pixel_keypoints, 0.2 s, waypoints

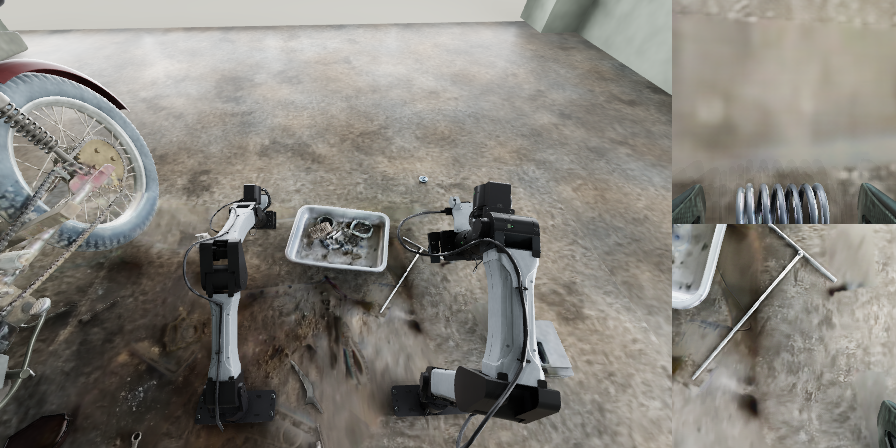R 279 61 695, -1 19 98, 100 -6 2, 98. L -279 -4 1122, 0 14 99, 100 -2 1, 68. Camera 892, -1 -62 -78

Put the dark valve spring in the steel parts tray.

R638527500590539500638535500 L422491500439498501420500500
